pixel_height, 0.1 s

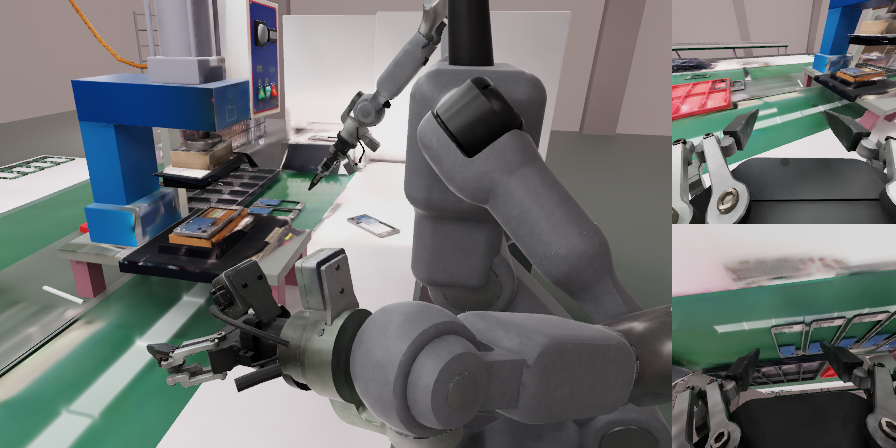R -66 432 1428, -57 81 13, -22 0 -97, 87. L -169 308 448, -79 27 55, 57 2 82, 88. Camera 511, 0 37 93, 100 -1 0

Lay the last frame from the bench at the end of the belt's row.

R315185078499500500501
